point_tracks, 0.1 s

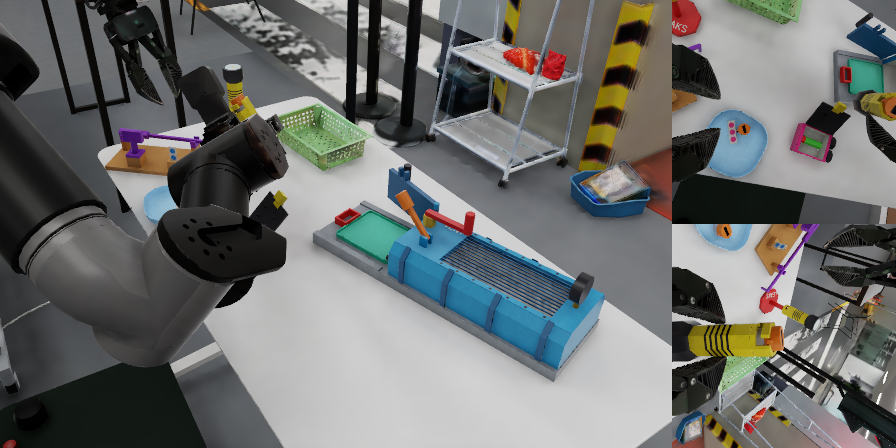R -136 -159 1064, 1 -29 96, 87 -47 -15, 34. L -325 -244 1186, 39 86 33, -65 51 -56, 32. Camera 722, 0 -81 -59
0: (247.3, 143.7, 0.949)
1: (244.0, 139.9, 1.068)
2: (270.8, 124.4, 1.060)
10: (136.1, 37.2, 1.146)
11: (155.9, 102.4, 1.171)
12: (177.8, 91.8, 1.200)

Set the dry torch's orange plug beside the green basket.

0: (247.3, 143.7, 0.949)
1: (252.5, 135.0, 1.065)
2: (262.3, 129.3, 1.062)
10: (147.8, 26.4, 1.114)
11: (169.8, 92.3, 1.126)
12: (194.5, 80.4, 1.148)
